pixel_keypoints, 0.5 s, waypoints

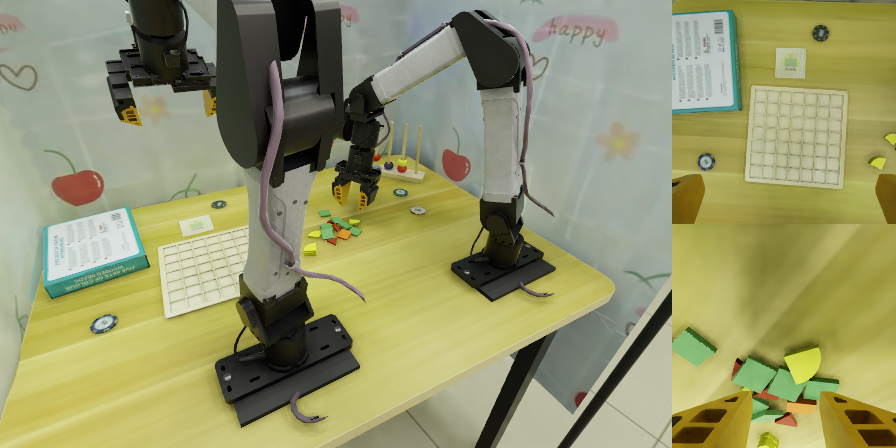R 38 -48 834, -15 89 43, 90 31 -31, 37. L -250 -172 549, -25 51 82, 87 -26 42, 94. Camera 474, 0 -83 -56

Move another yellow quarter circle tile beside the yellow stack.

R522416530506486525531493518 L327225500
